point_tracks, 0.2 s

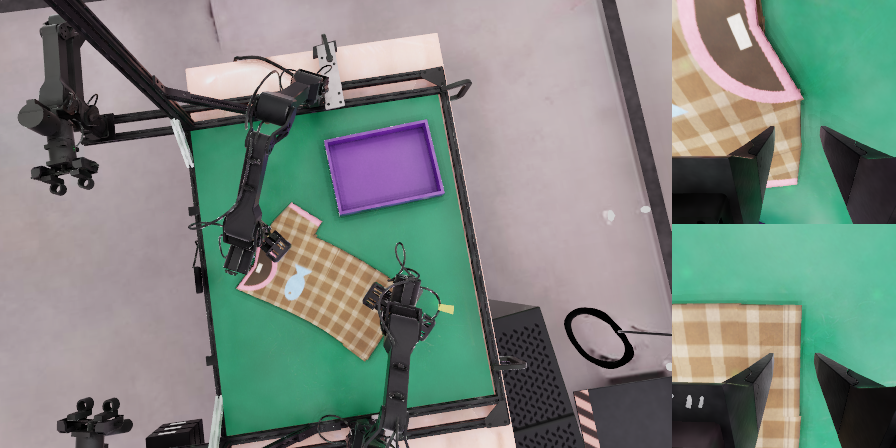R 162 215 1148, 14 -2 99, 85 52 -10, 36. L -194 23 1176, 2 8 100, -75 -65 7, 41. Camera 1214, -1 -12 -99
0: (398.1, 316.6, 1.029)
1: (388.8, 300.1, 1.150)
2: (407.1, 311.7, 1.145)
10: (254.8, 229.4, 1.056)
11: (255.5, 225.3, 1.178)
12: (272.3, 240.0, 1.174)

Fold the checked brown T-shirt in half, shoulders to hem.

0: (398.8, 314.3, 1.037)
1: (389.5, 298.1, 1.158)
2: (407.7, 309.6, 1.152)
10: (255.4, 229.3, 1.063)
11: (256.1, 225.3, 1.185)
12: (272.7, 239.5, 1.181)
